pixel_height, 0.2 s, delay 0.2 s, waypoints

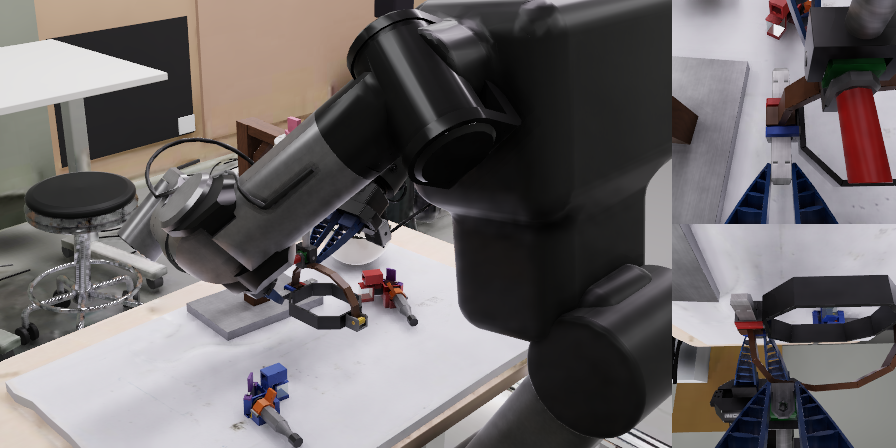R -32 615 1309, -57 59 -58, 71 0 -70, 18. L -98 679 1283, 50 71 50, 71 0 -70, 14. Camera 768, 0 40 92, 100 0 0

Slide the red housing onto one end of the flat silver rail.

R322245164500500500506 L274298089500500500486
